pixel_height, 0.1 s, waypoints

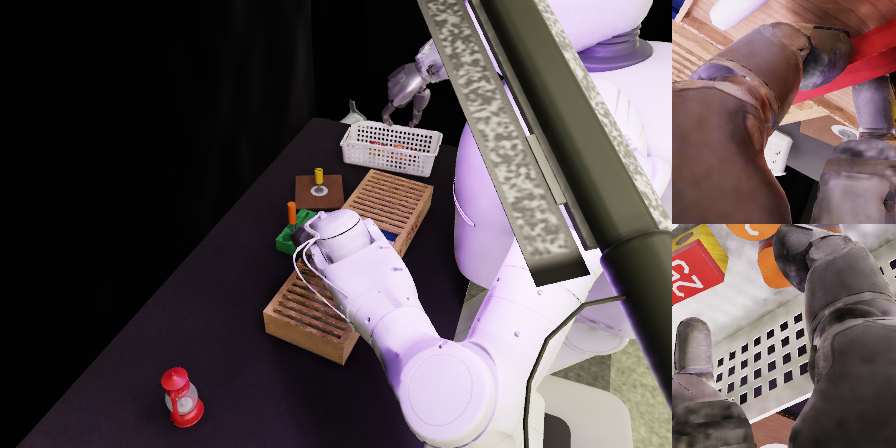R 184 690 1217, 4 97 23, 99 -1 -15, 43, tips -52 -68 201, -49 -121 201, -26 -77 96, -5 -81 91, 14 -87 80. L 3 697 710, 22 92 31, -82 1 57, 8, tips -38 88 191, -38 103 191, -22 72 103, -2 75 100, 16 82 88. Camera 804, 0 66 75, 100 -1 0

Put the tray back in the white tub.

R401122115500500501503t500500500i500500500 L360231091499503504492t500500500l500500500
